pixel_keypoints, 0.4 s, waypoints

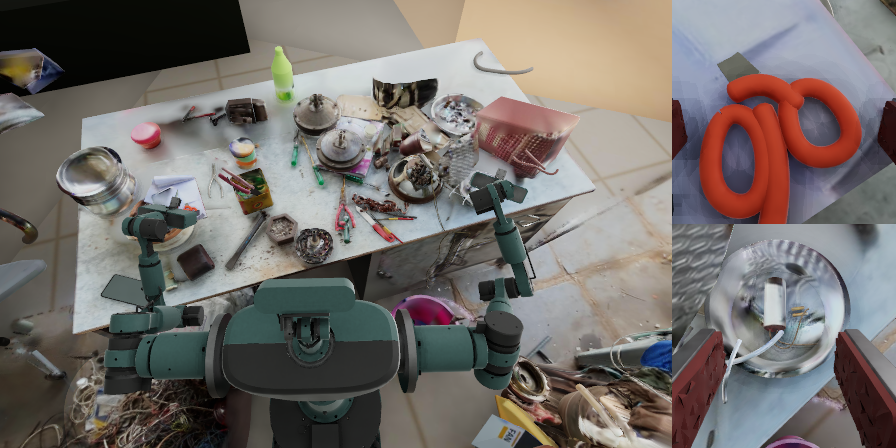R 512 -125 1210, 27 -14 95, 91 37 -20, 39. L -511 -44 1257, 14 -18 97, 98 18 -10, 69. Camera 1189, 0 -48 -88

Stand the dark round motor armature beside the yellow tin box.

R660445500647440499662447501 L352472397385471407364463408
